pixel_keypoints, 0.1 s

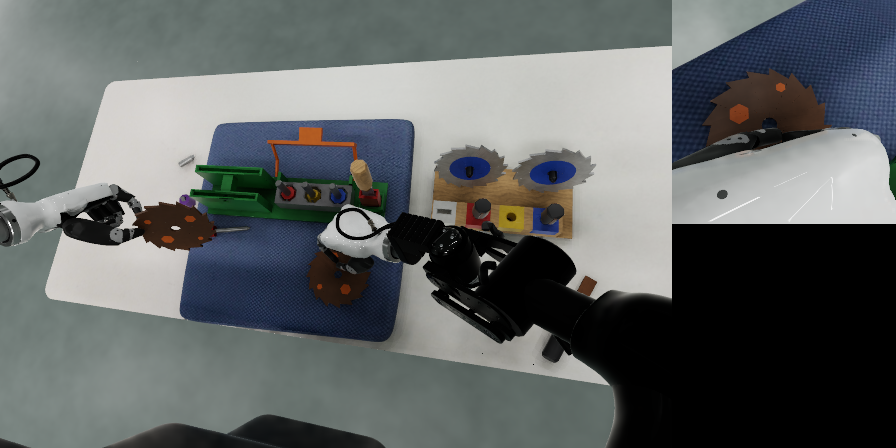R -1 70 693, -34 61 71, -73 -65 21, 0, tips -36 136 215, -32 151 203, -40 120 159, -60 125 150, -80 130 142. L -291 8 598, 83 29 47, -9 -77 63, 3, tips 36 135 218, 33 155 206, 41 123 159, 61 128 151, 82 135 145. Camera 745, -20 -25 -95

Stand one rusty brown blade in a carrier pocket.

Rt500500500i500501500 L220453492313486497310500503t500500500i500500500
